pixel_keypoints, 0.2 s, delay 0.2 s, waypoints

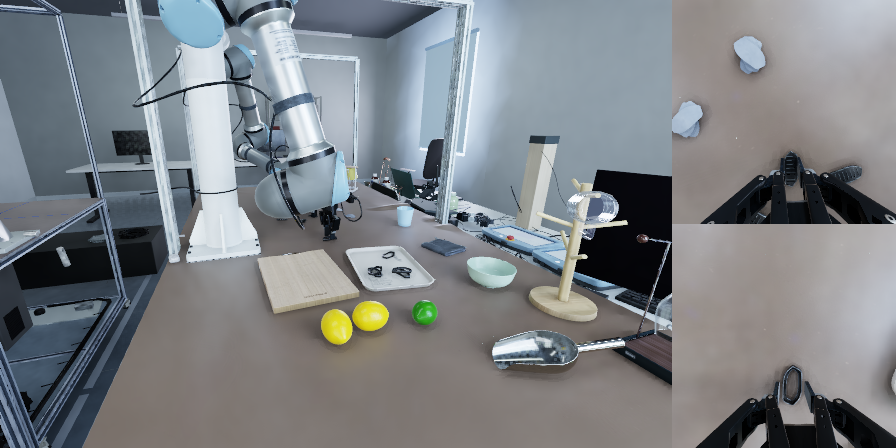R -26 45 1311, 0 95 31, 49 27 -83, 42. L -112 -49 1632, 0 95 30, -32 29 -90, 21. Camera 464, 0 -95 -31

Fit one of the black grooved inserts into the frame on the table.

R482478484489512493495518501 L478452500478487506479485494
